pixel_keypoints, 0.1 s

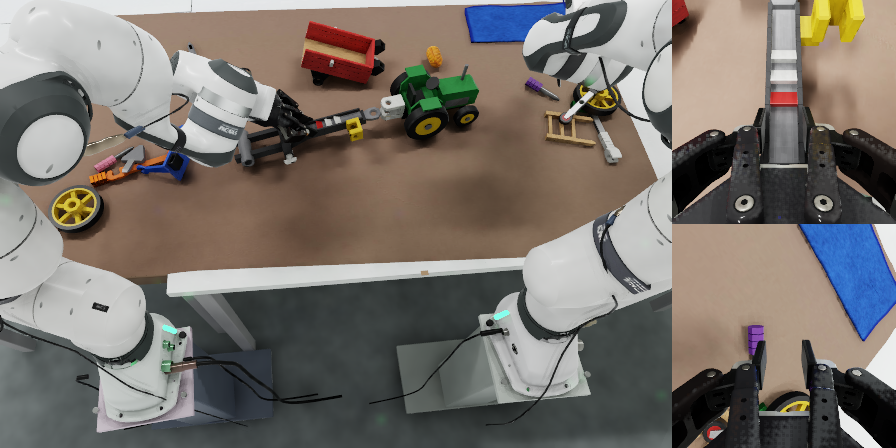R 504 -403 1082, 3 -9 100, 55 -83 -9, 33. L -62 -227 1069, 69 15 71, 25 87 -43, 33. Camera 914, 0 -44 -90

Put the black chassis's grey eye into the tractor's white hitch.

R736223500704263500719230500 L438328502480358508478348495
